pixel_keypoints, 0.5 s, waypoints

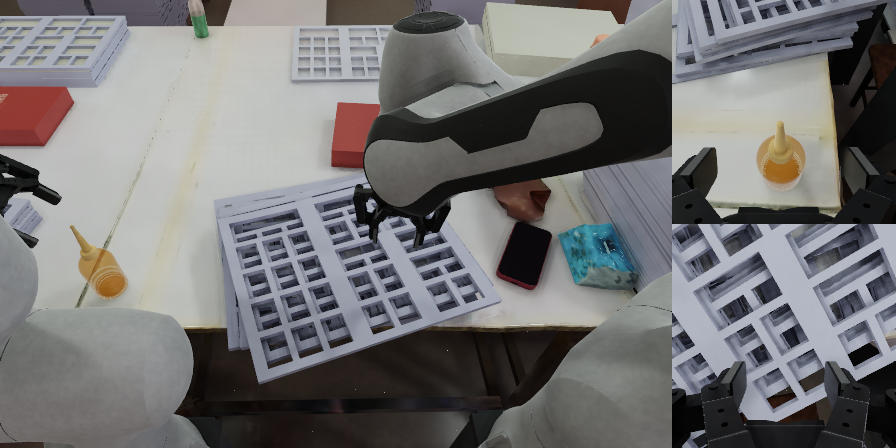R 93 18 674, 1 67 75, 99 12 -11, 54. L -464 -6 690, 65 49 58, 4 75 -66, 85. Camera 714, 1 -66 -75

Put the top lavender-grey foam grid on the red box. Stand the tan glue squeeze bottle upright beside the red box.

R510489536485575512531554551 L137505618201580591226509582
